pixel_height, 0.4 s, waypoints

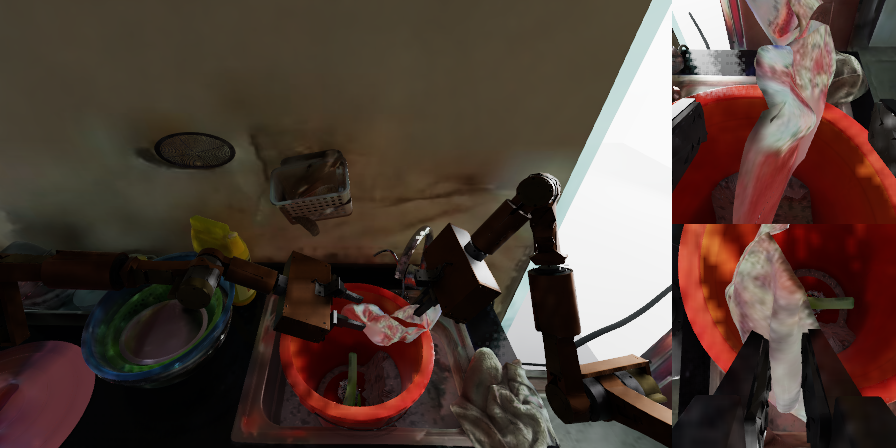R 156 480 401, -47 88 -1, 1 1 100, 9. L 38 492 401, 89 46 1, 0 0 -100, 55. Base. Camera 757, 0 58 81, 100 0 0

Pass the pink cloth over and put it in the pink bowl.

R419307276500500500491 L395328220500500499501 B500500499
